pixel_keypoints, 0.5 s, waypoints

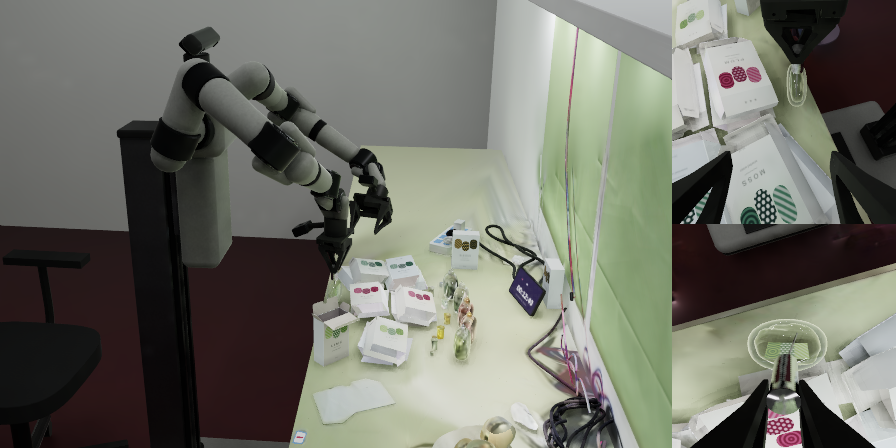R -2 108 1921, -1 94 34, 36 -32 88, 19. L 74 11 2037, -32 77 -55, -93 -13 35, 64. Camera 857, 0 -94 -34

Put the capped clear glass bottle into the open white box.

R500481496497553498501546494 L541456500512503501544509499
